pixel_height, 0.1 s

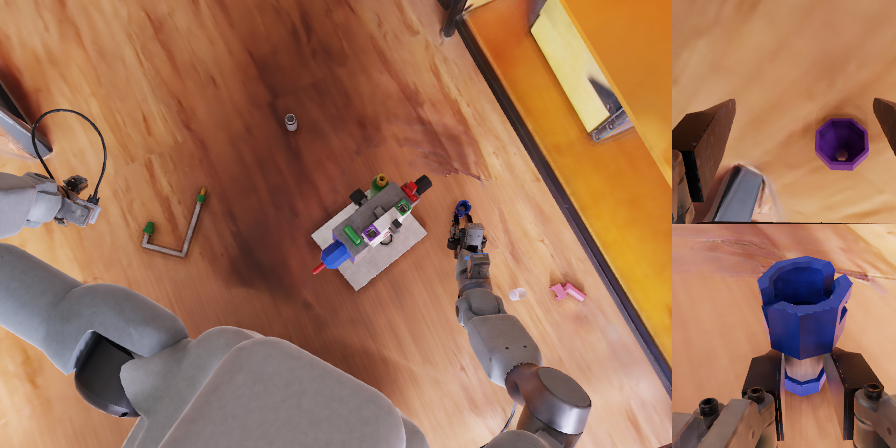R 315 1402 335, 1 50 87, 100 -1 -1, 21. L -613 1320 342, -15 96 25, -39 17 -90, 73. Camera 1427, 0 98 21, 100 0 0

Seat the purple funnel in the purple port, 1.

R461212024500500500479 L067199101495494508501
